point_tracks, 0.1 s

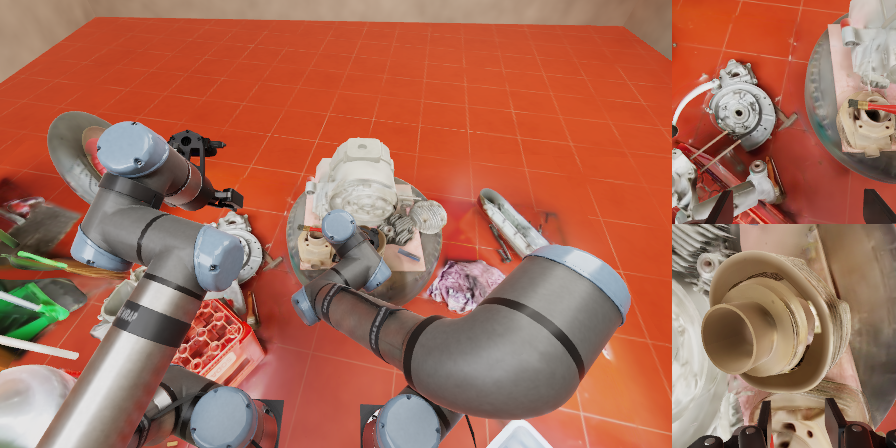R 26 60 1011, 7 19 98, -28 95 -16, 40. L -269 -38 729, 0 20 98, 100 3 -1, 87. Camera 1183, 0 -64 -77
0: (342.4, 237.9, 0.893)
1: (346.9, 234.2, 1.015)
2: (341.6, 252.8, 1.006)
10: (192.6, 191.3, 0.611)
11: (239.8, 208.0, 0.728)
12: (192.0, 206.5, 0.730)

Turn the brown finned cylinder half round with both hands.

0: (343.9, 245.0, 0.888)
1: (350.3, 237.5, 1.009)
2: (345.1, 256.2, 1.004)
10: (192.5, 191.2, 0.611)
11: (239.8, 207.9, 0.728)
12: (192.0, 206.4, 0.730)
